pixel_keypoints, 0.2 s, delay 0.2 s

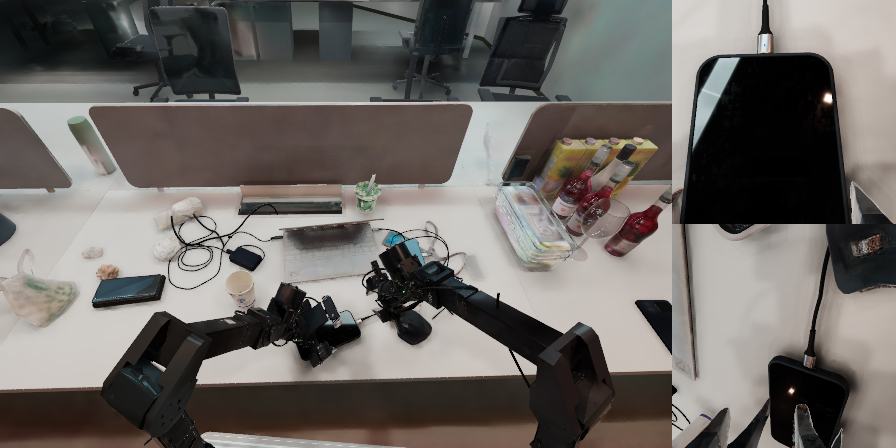R 88 194 802, -37 38 84, 35 90 -25, 33. L -30 283 825, 56 36 74, 41 66 -63, 82. Camera 815, 1 -69 -73

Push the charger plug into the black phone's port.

R561600498530598500539633498 L458658506492683522484651491
